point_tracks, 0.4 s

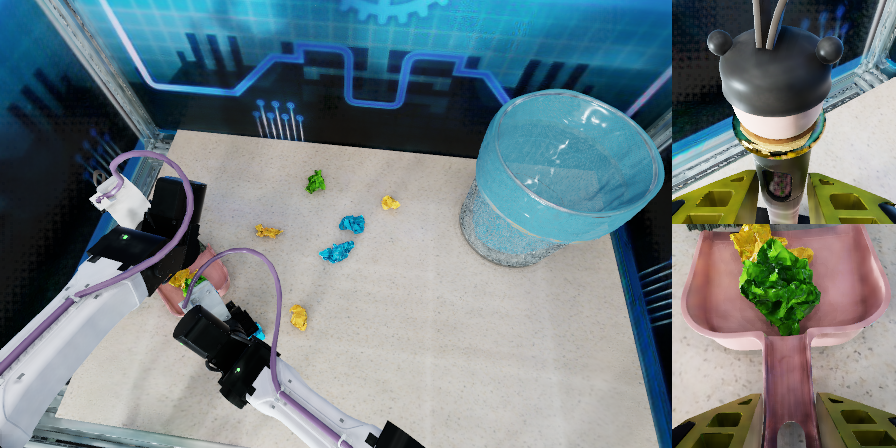R -232 184 717, -45 -13 88, 77 -56 31, 24. L -353 -5 635, -71 -23 66, 60 -69 41, 23. Camera 763, -1 -45 -89
0: (230.2, 343.2, 0.611)
1: (208.5, 324.8, 0.710)
2: (228.1, 310.3, 0.724)
10: (161.0, 238.9, 0.555)
11: (144.0, 213.1, 0.644)
12: (123.7, 229.9, 0.626)

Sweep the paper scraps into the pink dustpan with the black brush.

0: (230.2, 343.2, 0.611)
1: (213.9, 320.7, 0.714)
2: (222.7, 314.2, 0.720)
10: (149.5, 232.3, 0.522)
11: (130.8, 211.0, 0.609)
12: (120.5, 218.9, 0.601)
